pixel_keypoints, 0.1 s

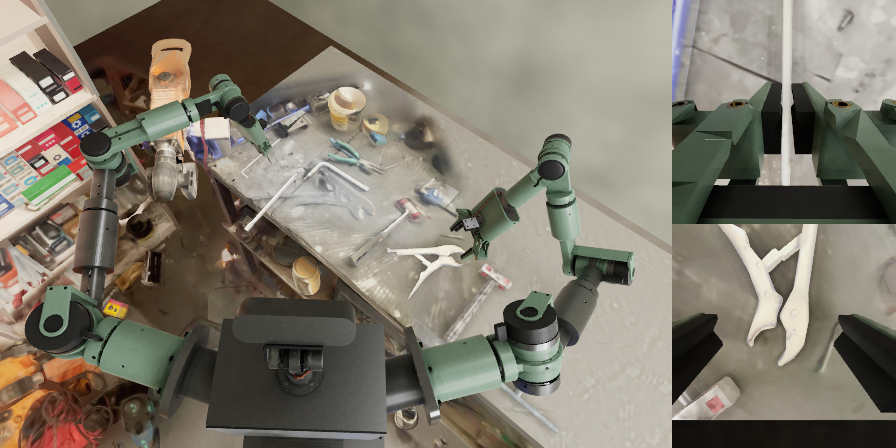R 330 53 1115, -35 51 78, -20 -86 47, 73. L -230 -233 1305, 14 30 95, 78 56 -29, 6. Camera 1072, 2 -49 -87

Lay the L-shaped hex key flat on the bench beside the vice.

R650495500629555498616505502 L414366511429396511424392509
